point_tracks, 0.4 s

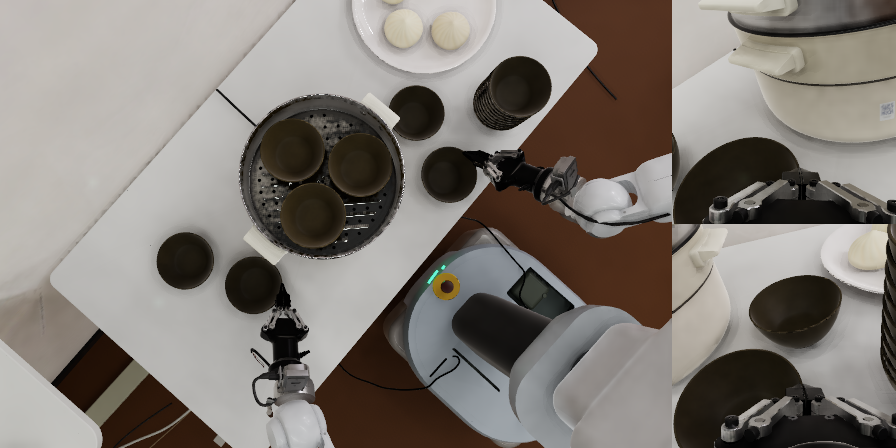R 275 -148 1160, -69 -40 60, 64 -72 26, 4. L -111 130 1135, -11 -78 61, 97 4 22, 3. Camera 1201, 0 -6 -100
0: (517.2, 173.5, 1.088)
1: (463.2, 157.7, 1.157)
2: (469.7, 150.0, 1.163)
10: (285.0, 340.1, 1.061)
11: (287.5, 287.1, 1.138)
12: (276.7, 286.9, 1.133)

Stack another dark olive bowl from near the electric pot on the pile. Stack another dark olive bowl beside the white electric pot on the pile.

0: (518.1, 172.8, 1.080)
1: (464.2, 156.4, 1.150)
2: (469.7, 149.8, 1.155)
10: (286.2, 340.3, 1.058)
11: (287.9, 287.2, 1.134)
12: (278.2, 287.0, 1.129)
